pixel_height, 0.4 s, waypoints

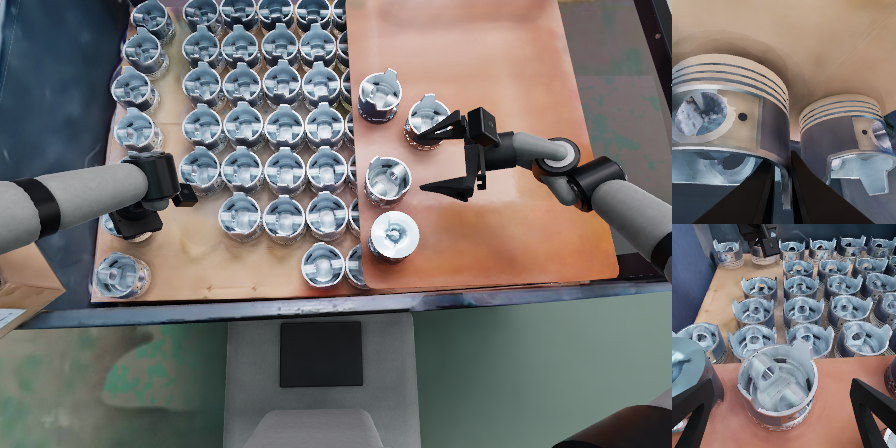R 159 605 251, -93 37 0, 1 4 100, 88. L -377 727 157, -44 85 -29, 50 -3 -87, 10. Camera 810, 2 97 23, 100 -2 0

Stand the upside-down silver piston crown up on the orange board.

R426162204500500500502 L126233086498497502490
